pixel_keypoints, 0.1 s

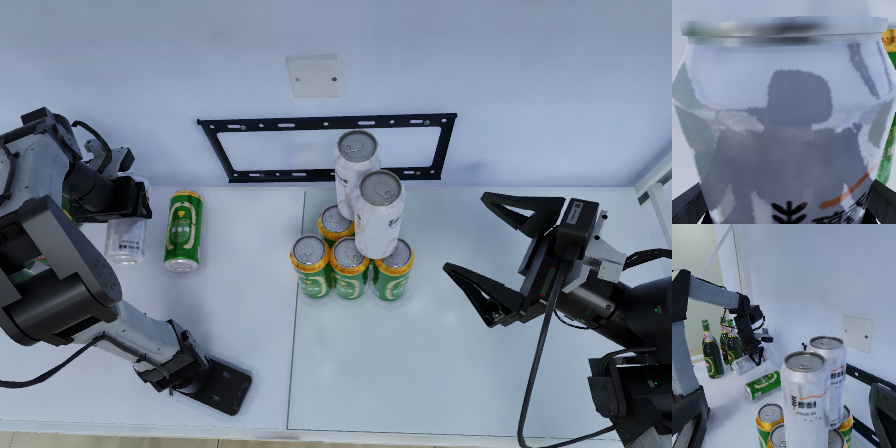R 152 12 463, -85 -49 19, 53 -75 39, 98. L -385 -18 791, 9 33 94, 99 -9 -6, 66. Camera 787, -5 -47 -88

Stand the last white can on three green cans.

R744603500615585498660456502 L258444425324465434301468443
